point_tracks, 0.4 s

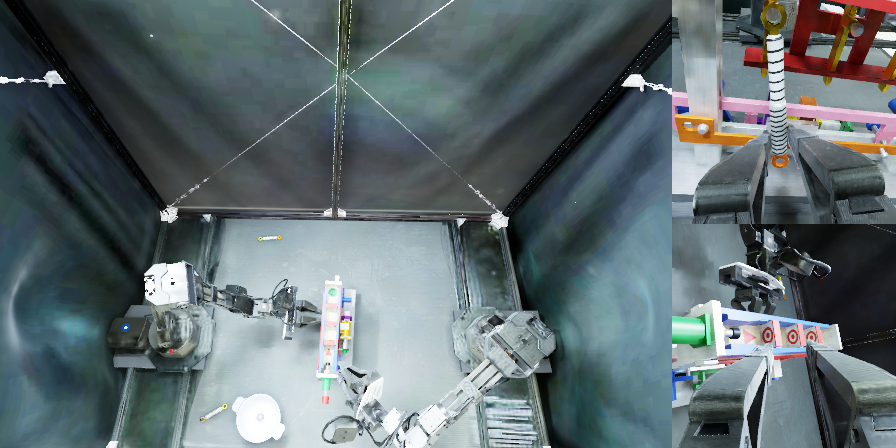R 13 342 914, -62 -47 62, 17 -86 -48, 22. L -42 271 1142, 98 14 12, -6 84 -54, 10. Camera 1244, 2 -45 -89
0: (376.8, 408.5, 0.839)
1: (340.0, 375.5, 0.924)
2: (343.2, 363.2, 0.903)
10: (281.0, 311.6, 1.128)
11: (321.4, 321.3, 1.133)
12: (322.2, 311.3, 1.150)

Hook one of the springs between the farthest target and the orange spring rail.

0: (376.7, 408.5, 0.839)
1: (340.0, 375.4, 0.924)
2: (343.2, 363.3, 0.904)
10: (282.7, 312.9, 1.134)
11: (323.2, 320.2, 1.136)
12: (323.8, 313.6, 1.147)
